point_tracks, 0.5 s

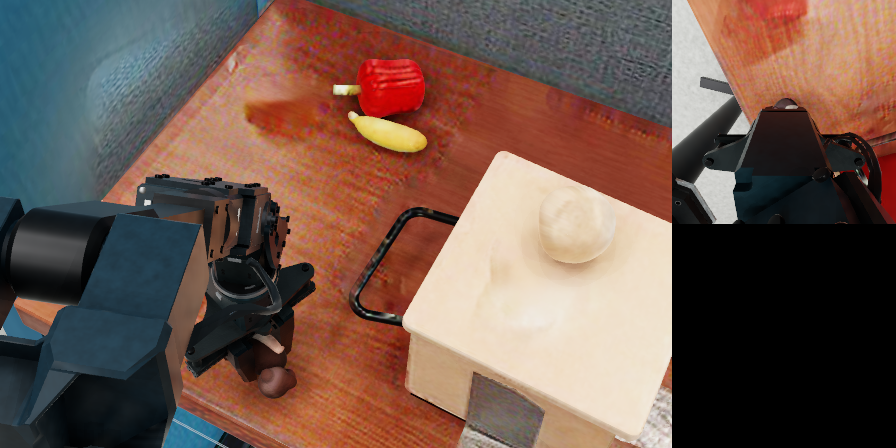R -55 86 683, 0 56 83, 76 -54 37, 22. Camera 627, 0 -59 -80
0: (243.0, 255.8, 0.584)
1: (232.0, 366.9, 0.675)
2: (280.1, 331.1, 0.691)

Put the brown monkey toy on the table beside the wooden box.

0: (243.7, 260.2, 0.586)
1: (234.6, 369.6, 0.678)
2: (278.2, 337.2, 0.692)
